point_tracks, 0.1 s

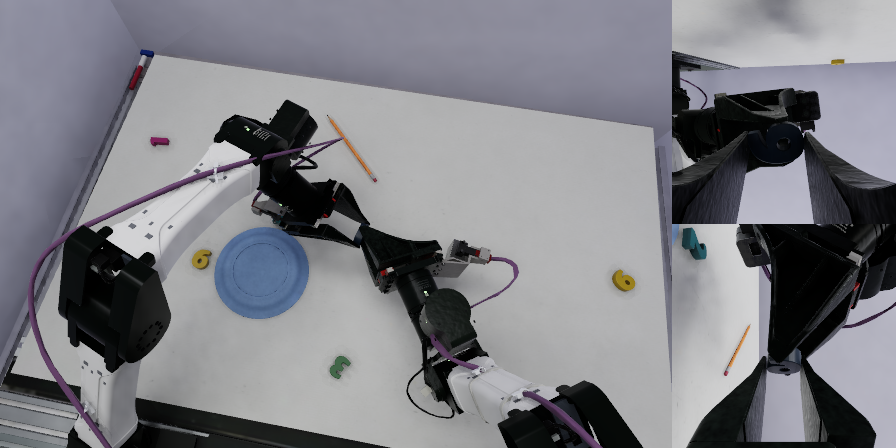R 54 19 692, -34 -84 43, 6 -47 -88, 26. L 30 14 696, 64 53 56, 42 -85 32, 39. Camera 779, 0 -36 -93
0: (399.7, 303.8, 0.641)
1: (367.7, 241.8, 0.713)
2: (371.3, 228.8, 0.672)
10: (304.0, 189.9, 0.628)
11: (361.8, 217.1, 0.705)
12: (347.0, 248.1, 0.686)

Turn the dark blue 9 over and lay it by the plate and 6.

0: (399.8, 304.0, 0.641)
1: (368.9, 238.6, 0.702)
2: (370.4, 233.0, 0.684)
10: (304.4, 189.9, 0.632)
11: (357.0, 227.7, 0.702)
12: (351.9, 238.2, 0.695)
